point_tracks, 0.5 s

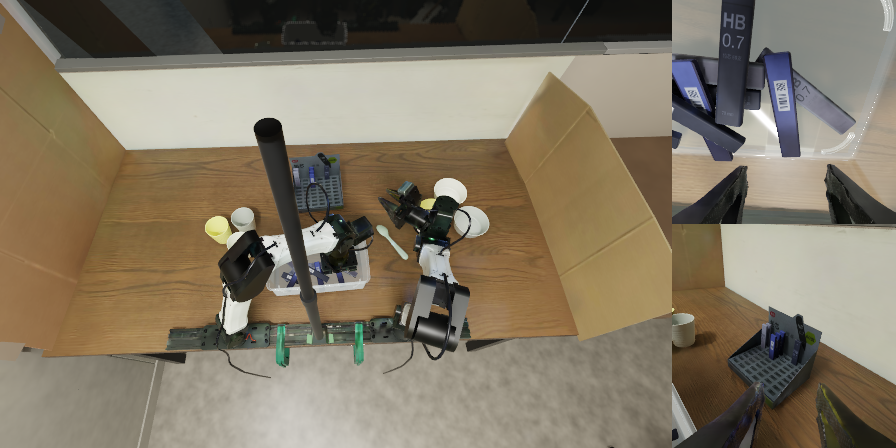R 145 -82 920, -73 -55 41, 66 -71 25, 33. L 10 145 985, 2 52 85, 99 -15 7, 49. Camera 1007, 0 -48 -88
0: (420.0, 218.0, 0.871)
1: (379.9, 202.2, 0.913)
2: (391.1, 189.9, 0.927)
10: (338.7, 253.3, 0.882)
11: (350.1, 268.4, 0.987)
12: (328.4, 272.0, 0.982)

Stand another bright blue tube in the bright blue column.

0: (420.9, 221.4, 0.872)
1: (380.8, 205.4, 0.914)
2: (392.0, 193.1, 0.927)
10: (339.9, 254.9, 0.889)
11: (349.8, 269.1, 0.996)
12: (328.4, 272.4, 0.989)
